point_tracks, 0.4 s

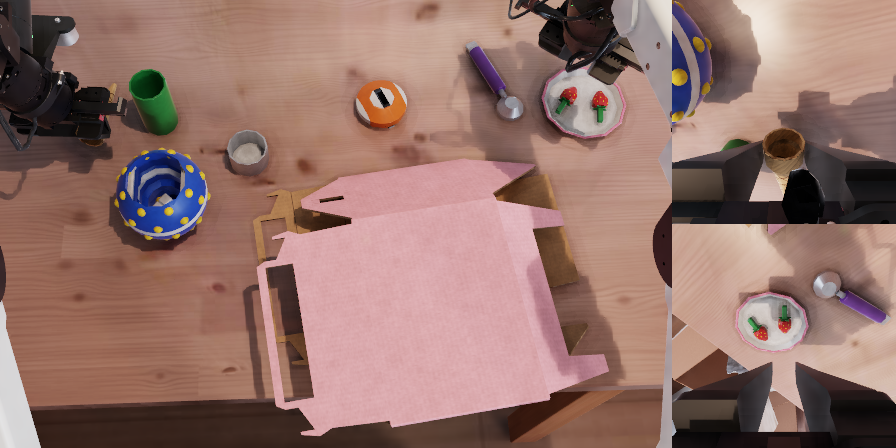R 283 -186 911, 20 13 97, -80 -54 24, 20. L -295 -112 958, 24 24 94, -96 -8 26, 34. Camera 885, 0 -39 -92
0: (594.2, 22.3, 0.794)
1: (598.1, 70.7, 0.906)
2: (567.1, 53.4, 0.916)
10: (31.8, 92.5, 0.845)
11: (71.6, 130.4, 0.965)
12: (111.3, 132.8, 0.951)

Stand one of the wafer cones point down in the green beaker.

0: (594.0, 22.4, 0.794)
1: (597.8, 70.7, 0.906)
2: (567.2, 53.6, 0.916)
10: (9.7, 62.5, 0.798)
11: (68.3, 103.0, 0.917)
12: (104.7, 100.1, 0.899)
